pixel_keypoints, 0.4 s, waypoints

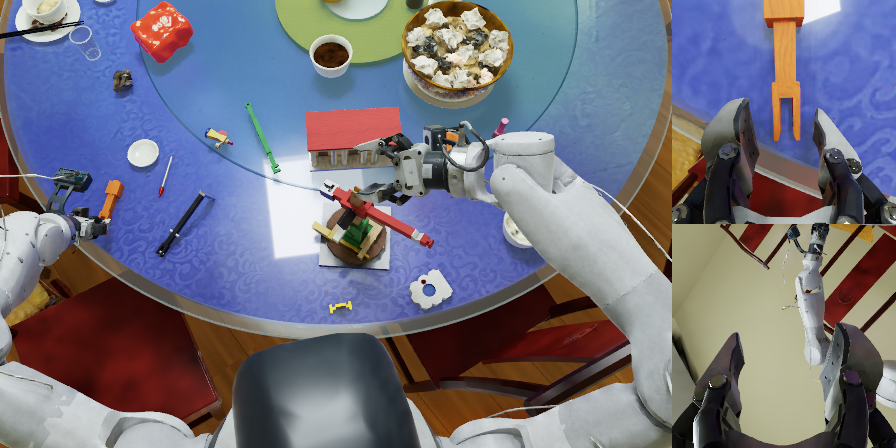R 38 -87 834, -88 -7 47, 10 94 33, 64. L -535 -6 1194, 9 -15 98, 99 16 -6, 45. Camera 1139, -1 -36 -93

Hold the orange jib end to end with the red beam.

R597420500521376499526458501 L238505516284496514254490515
